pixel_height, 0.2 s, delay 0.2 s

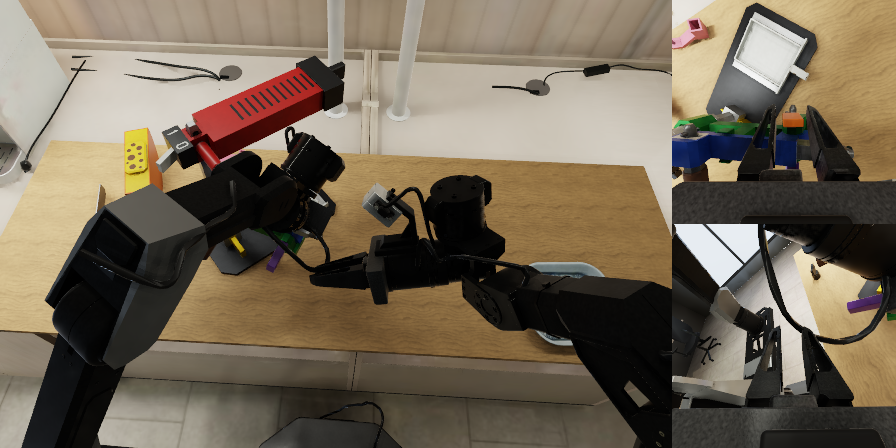R -18 519 248, -97 23 -1, 14 61 78, 17. L -59 602 402, 1 84 54, 89 24 -38, 27. Camera 774, 0 85 53, 100 0 0

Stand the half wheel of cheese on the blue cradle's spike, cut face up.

R322275255500500500501 L295206226501500499501
